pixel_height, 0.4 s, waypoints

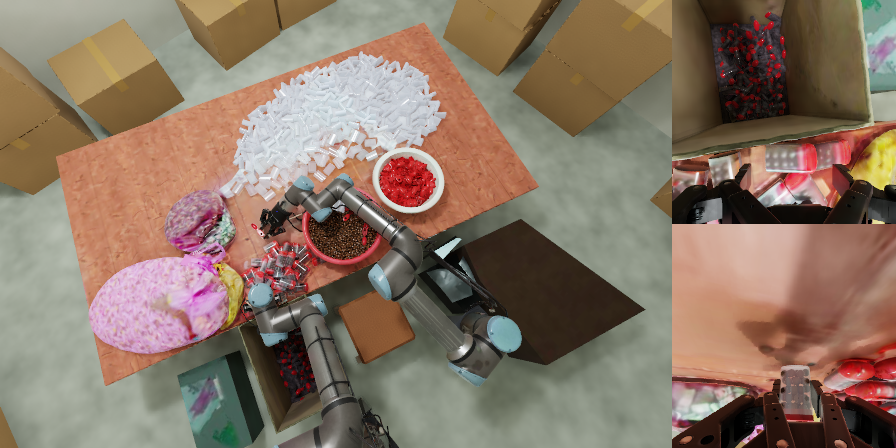R -320 1315 358, -64 57 -52, 64 1 -77, 36. L -298 1299 50, -19 98 -7, -93 -21 -31, 87. Camera 1349, 0 96 29, 100 0 0

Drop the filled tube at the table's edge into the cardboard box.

R264233033500500500475 L263306046500500500490
